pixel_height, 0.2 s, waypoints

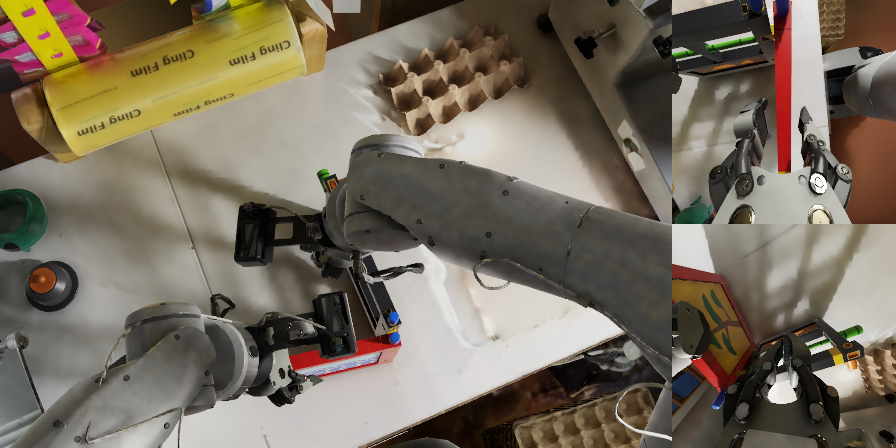R -21 905 248, -29 96 1, 4 0 100, 0. L -35 912 114, 51 85 12, 21 1 -98, 39. Camera 1063, 0 95 30, 100 0 0

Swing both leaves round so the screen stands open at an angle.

R319254158500500500500 L308361151500500500465
